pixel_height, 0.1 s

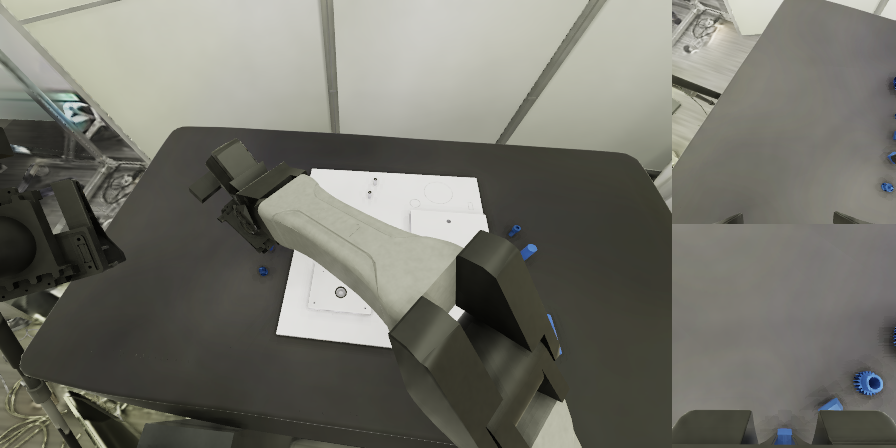R -157 483 266, -44 83 35, 61 -1 79, 10. L -328 315 144, -21 77 60, 95 1 31, 74. Camera 512, -4 84 53, 100 4 0

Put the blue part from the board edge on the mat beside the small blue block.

R267245026499499499519 L086267196
